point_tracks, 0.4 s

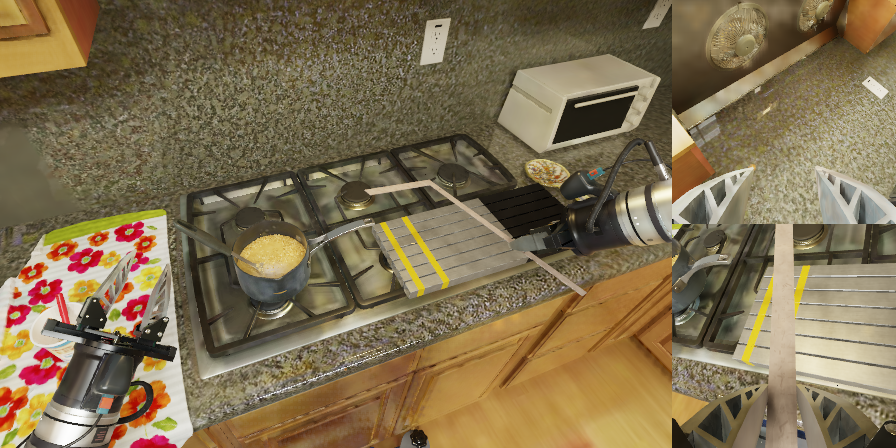R 305 32 627, -55 24 80, 78 -18 59, 16. L -246 53 492, 24 -91 34, 72 40 56, 39. Camera 684, 0 -69 -72
0: (597.7, 225.9, 0.531)
1: (512.9, 245.5, 0.616)
2: (523.7, 240.8, 0.638)
10: (108.0, 358.2, 0.452)
11: (170.8, 271.6, 0.509)
12: (125.6, 256.2, 0.475)

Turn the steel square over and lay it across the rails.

0: (598.9, 235.8, 0.552)
1: (522.1, 249.6, 0.650)
2: (528.7, 247.0, 0.660)
10: (92.2, 366.1, 0.445)
11: (153.3, 277.3, 0.512)
12: (105.2, 263.8, 0.483)
